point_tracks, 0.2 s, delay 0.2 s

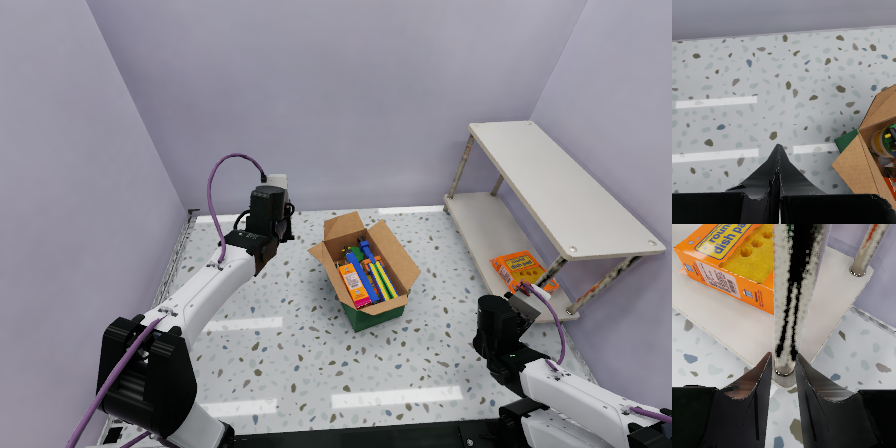R 446 219 761, 74 -33 58, 66 53 -54, 19. L -141 4 793, -1 -32 95, 100 -1 1, 0. Camera 812, 0 -69 -73
0: (494.0, 338.4, 0.691)
1: (507.7, 306.7, 0.771)
2: (522.8, 317.3, 0.751)
10: (273.1, 242.9, 0.680)
11: (285.4, 225.4, 0.794)
12: (277.7, 225.5, 0.793)

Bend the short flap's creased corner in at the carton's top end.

0: (491.4, 336.4, 0.690)
1: (507.9, 306.7, 0.766)
2: (515.7, 312.1, 0.756)
10: (273.2, 242.9, 0.680)
11: (285.5, 225.4, 0.793)
12: (277.8, 225.5, 0.793)
